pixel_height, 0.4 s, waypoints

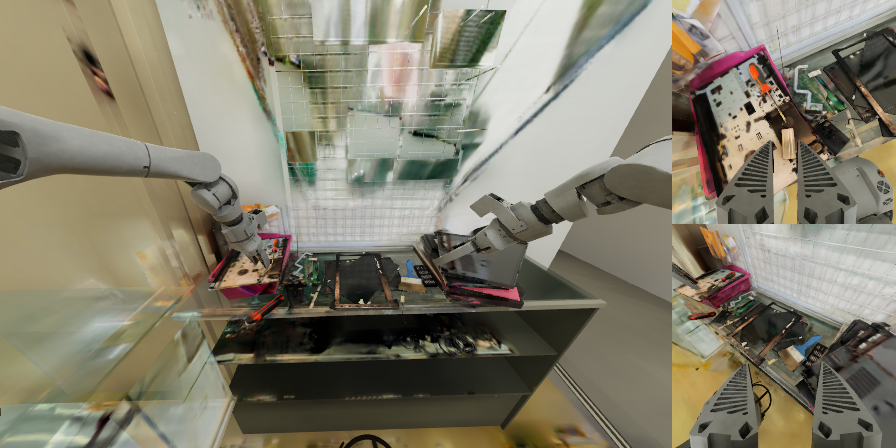R 345 341 500, -40 77 50, 79 1 61, 119. L -288 421 580, 1 92 39, 92 14 -36, 42. Base. Camera 572, -1 41 91, 100 2 0

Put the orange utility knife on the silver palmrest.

R447255231500500500499 L260259170500500500501
